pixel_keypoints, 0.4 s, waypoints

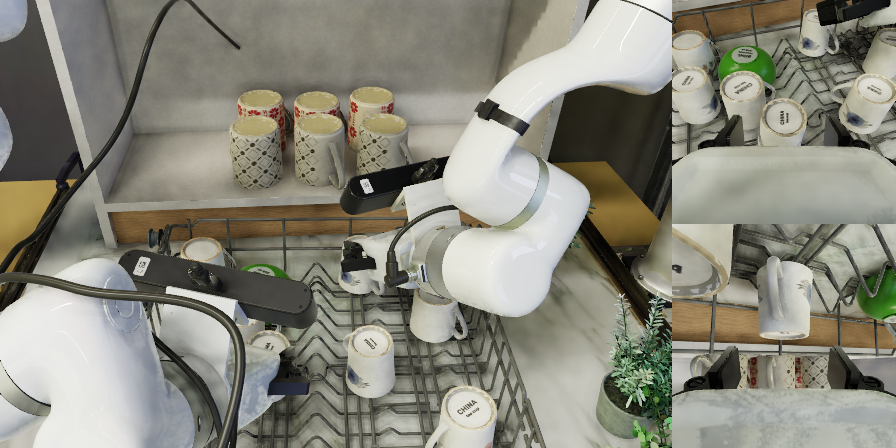R 54 28 791, -37 -7 93, -91 24 -35, 72. L -89 141 635, 20 -1 98, 97 17 -20, 72. Camera 601, 1 -80 -59

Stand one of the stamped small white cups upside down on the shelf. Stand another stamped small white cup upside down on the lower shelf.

R563552569551526557497549561 L393730594467701579398679575
